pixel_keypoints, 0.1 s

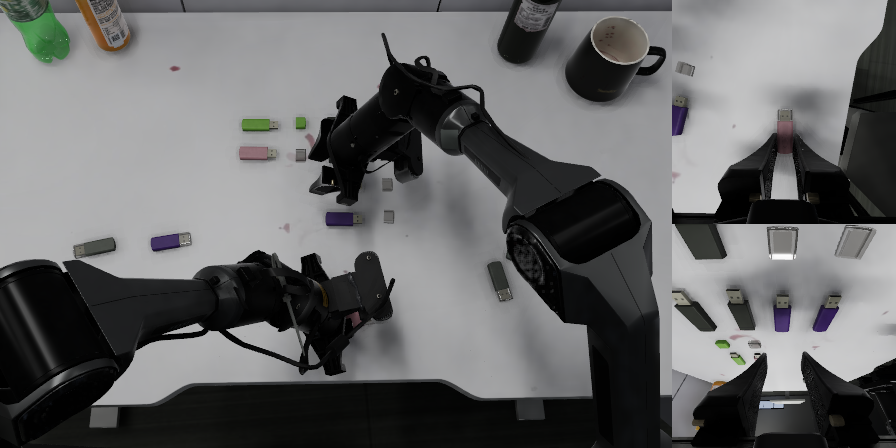R -21 -70 889, -50 33 80, 0 92 -38, 42. L 8 125 853, 32 28 90, 22 91 -36, 19. Camera 852, 2 -37 -93

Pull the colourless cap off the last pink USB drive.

R529357492479380493478447492 L472621499508661501503630497
